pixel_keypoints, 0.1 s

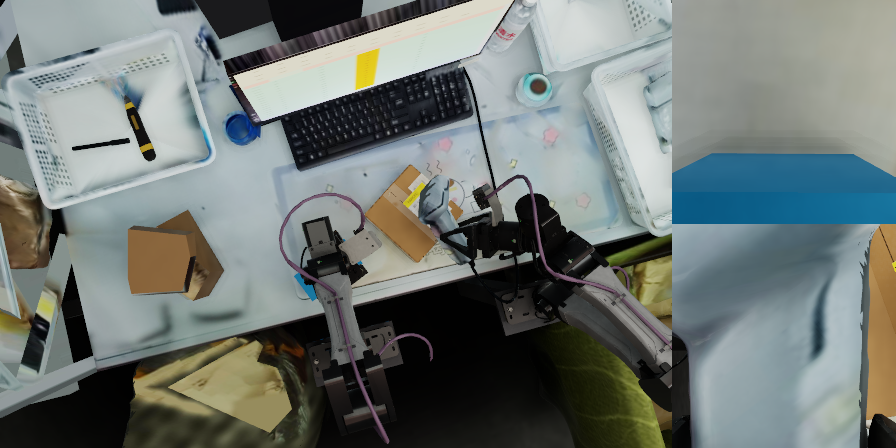R 238 18 1053, -83 -5 55, 54 -25 80, 66. L 22 76 1194, 22 -6 97, 60 79 -9, 65. Camera 1247, 0 -6 -100

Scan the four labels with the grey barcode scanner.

R676519500613518516621509485 L498561510514565511502543508
